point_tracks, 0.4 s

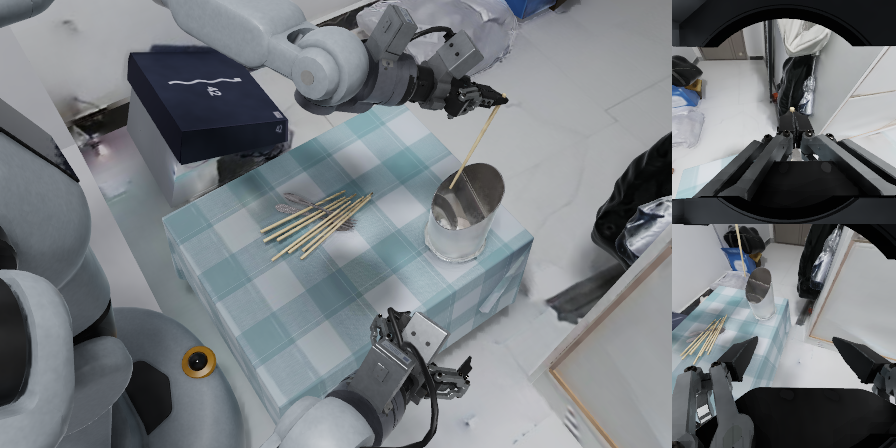R 141 152 822, 52 -22 83, 77 55 -34, 98. L 246 -184 886, 89 5 46, 26 76 -59, 4. Camera 1042, 0 -51 -86
0: (401.2, 371.8, 0.723)
1: (404.0, 309.1, 0.842)
2: (475.2, 361.7, 0.802)
10: (436.6, 87.0, 0.831)
11: (505.7, 104.9, 0.879)
12: (498.8, 94.7, 0.893)

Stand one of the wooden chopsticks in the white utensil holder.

10: (462.3, 92.2, 0.837)
11: (538.9, 105.1, 0.865)
12: (534.9, 94.9, 0.875)
